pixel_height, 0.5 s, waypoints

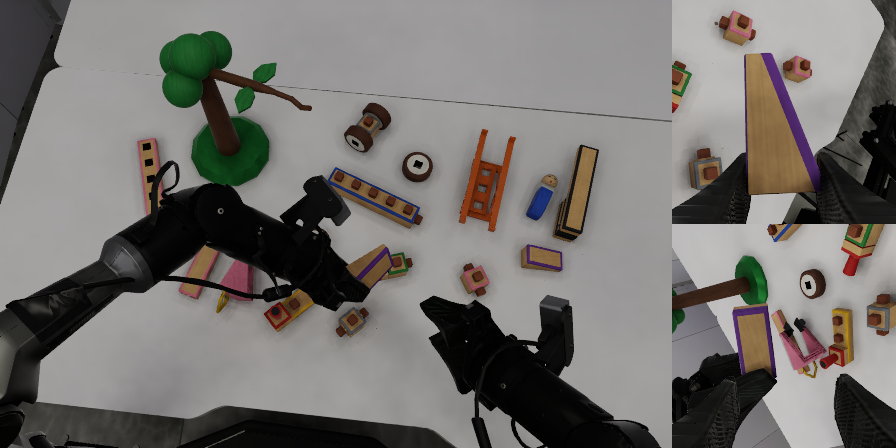R 117 617 109, -51 59 62, 25 79 -55, 47. L 20 658 166, 70 70 -14, 40 -54 -74, 32. Camera 870, 0 94 35, 100 0 0

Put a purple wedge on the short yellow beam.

R440323253501500500500 L382311222496516489488
